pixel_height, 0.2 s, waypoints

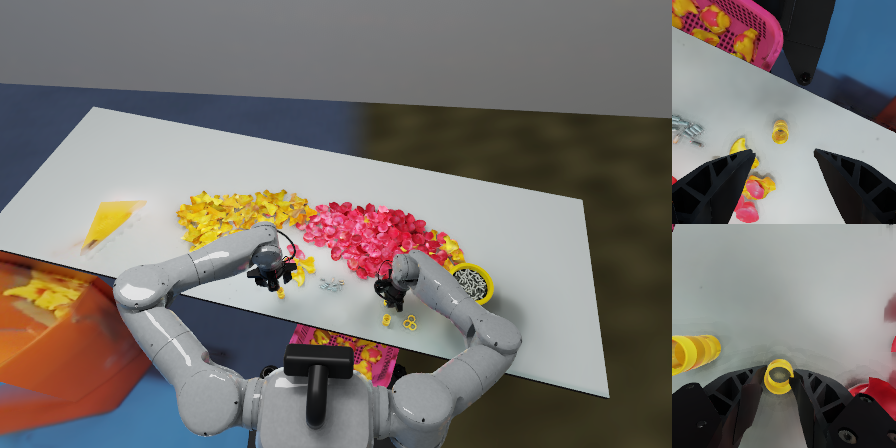R 208 1275 519, -17 99 -3, -12 0 99, 26. L -172 1149 524, 0 100 0, -98 0 -20, 49. Camera 1301, 2 84 55, 100 -2 0

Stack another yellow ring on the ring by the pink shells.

R389301025500500500511 L276283152500500500501
